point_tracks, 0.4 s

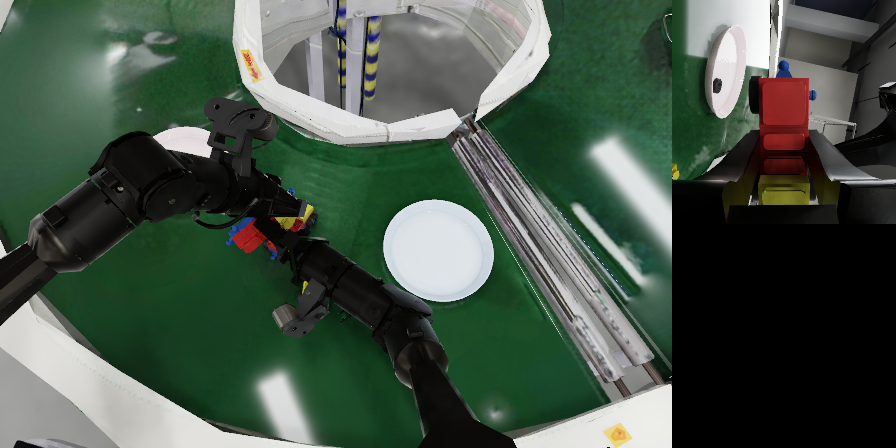R -100 3 669, -78 -51 35, -21 -32 -92, 31. L -88 -41 648, 30 -2 95, -91 -29 28, 28. Camera 748, -1 -43 -90
0: (331.6, 273.2, 0.627)
1: (270.8, 231.7, 0.693)
2: (258.2, 220.2, 0.646)
10: (224.7, 188.9, 0.534)
11: (255.7, 188.8, 0.655)
12: (286.7, 198.4, 0.641)

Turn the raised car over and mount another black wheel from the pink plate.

0: (330.4, 273.1, 0.624)
1: (265.2, 227.7, 0.674)
2: (260.2, 223.4, 0.655)
10: (218.0, 188.1, 0.526)
11: (247.8, 186.5, 0.649)
12: (285.2, 198.1, 0.632)
